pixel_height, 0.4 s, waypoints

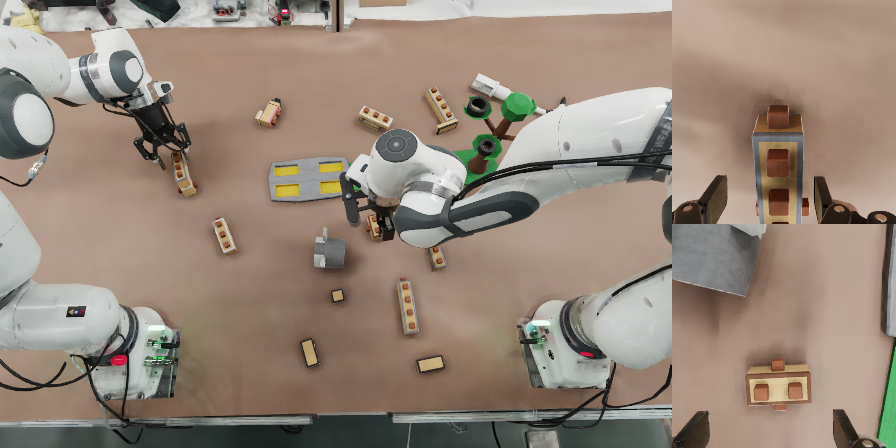R 100 943 365, 0 100 0, -19 0 98, 86. L -461 989 552, 22 83 -52, 92 1 40, 62. Camera 1032, -1 94 35, 100 1 0

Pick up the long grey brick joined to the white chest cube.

R379218088500501500500 L179165031501501500499
